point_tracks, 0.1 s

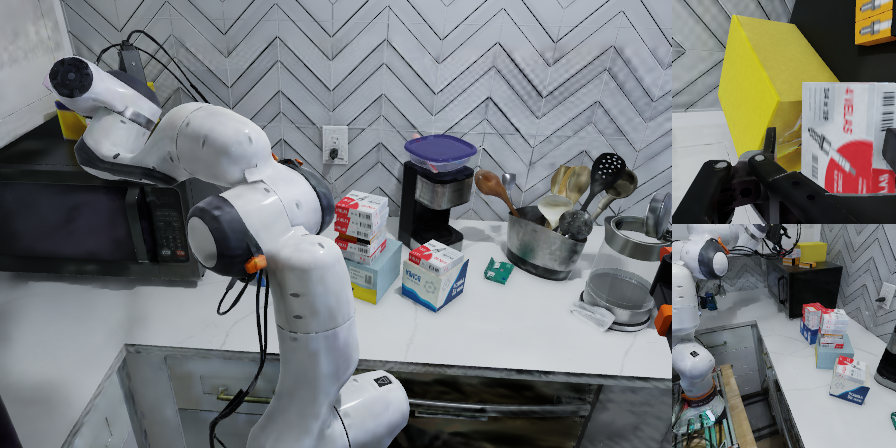R -507 -254 1169, -21 -5 98, 22 97 10, 75. Camera 835, 1 -86 -51
0: (100.7, 103.0, 1.052)
1: (107.4, 91.7, 1.165)
2: (118.6, 133.0, 1.174)

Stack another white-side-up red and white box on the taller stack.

0: (102.1, 103.8, 1.058)
1: (107.3, 92.2, 1.170)
2: (119.2, 133.5, 1.180)
